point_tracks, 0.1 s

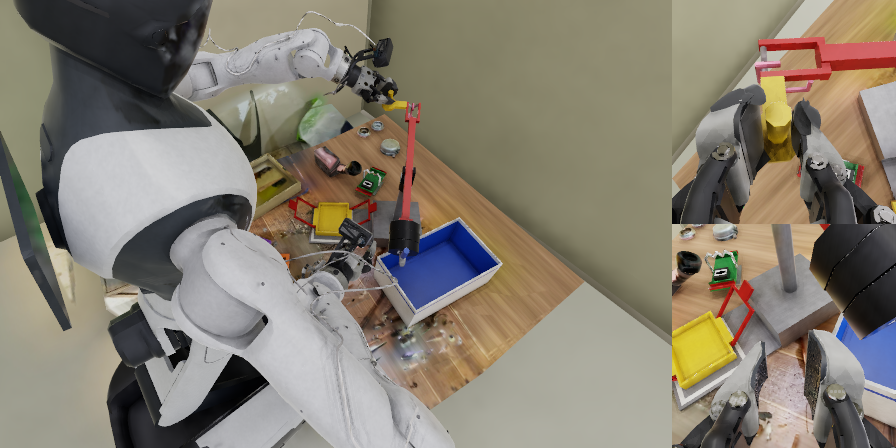R 76 48 849, 53 -50 68, 81 54 -24, 26. L 154 -355 951, 88 34 32, -23 91 -35, 16. Camera 919, 0 -58 -81
0: (341.2, 271.9, 0.768)
1: (358.7, 238.2, 0.855)
2: (373.9, 248.3, 0.844)
10: (353.7, 76.9, 0.913)
11: (389.7, 102.5, 0.945)
12: (391.9, 92.5, 0.958)

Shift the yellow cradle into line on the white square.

0: (334.0, 258.0, 0.789)
1: (352.3, 230.8, 0.884)
2: (366.5, 242.2, 0.873)
10: (353.1, 74.5, 0.900)
11: (389.1, 99.6, 0.939)
12: (391.1, 90.3, 0.948)
